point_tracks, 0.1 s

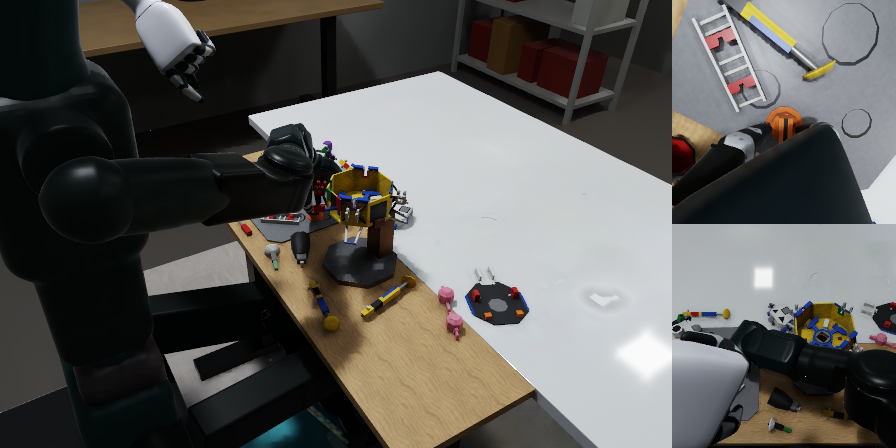R -48 -32 1282, -9 75 66, 48 -54 69, 22, tips -30 60 214, -22 99 207, -28 67 143, -46 80 131, -69 90 130. L -235 -229 962, 38 68 63, 30 55 -78, 59, tips 4 52 219, -2 128 214, 16 74 153, 34 84 140, 58 94 142. Camera 747, -1 -81 -58
0: (318.9, 167.9, 1.203)
1: (310.7, 215.0, 1.267)
2: (319.9, 205.4, 1.296)
3: (-0.030, 0.060, 0.214)
4: (-0.022, 0.099, 0.207)
5: (-0.028, 0.067, 0.143)
6: (-0.046, 0.080, 0.131)
7: (-0.069, 0.090, 0.130)
10: (160.8, 30.4, 0.886)
11: (203.2, 101.0, 0.931)
12: (198.2, 84.5, 0.992)
13: (0.004, 0.052, 0.219)
14: (-0.002, 0.128, 0.214)
15: (0.016, 0.074, 0.153)
16: (0.034, 0.084, 0.140)
17: (0.058, 0.094, 0.142)

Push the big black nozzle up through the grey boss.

0: (318.9, 167.9, 1.203)
1: (309.8, 215.9, 1.264)
2: (320.7, 204.5, 1.299)
3: (-0.030, 0.061, 0.214)
10: (160.9, 30.3, 0.886)
11: (203.6, 101.9, 0.928)
12: (198.0, 83.6, 0.995)
13: (0.003, 0.051, 0.219)
